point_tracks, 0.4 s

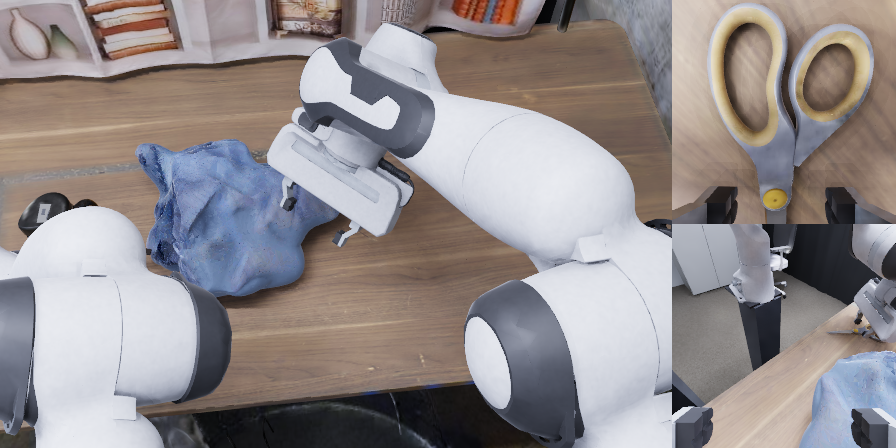R -30 -6 992, -43 82 37, -80 -54 26, 78. L -437 199 1138, 20 58 79, 54 -74 41, 50. Camera 1127, 0 -47 -88
0: (352.8, 145.6, 0.948)
1: (343.0, 238.8, 0.980)
2: (287.2, 201.1, 1.005)
10: (22.2, 312.0, 1.043)
11: (78.0, 331.2, 1.152)
12: (47.8, 366.4, 1.123)

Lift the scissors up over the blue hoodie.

0: (352.7, 145.7, 0.948)
1: (342.8, 238.9, 0.980)
2: (287.1, 201.1, 1.005)
10: (25.7, 318.4, 1.055)
11: (79.6, 335.2, 1.166)
12: (49.7, 369.7, 1.138)
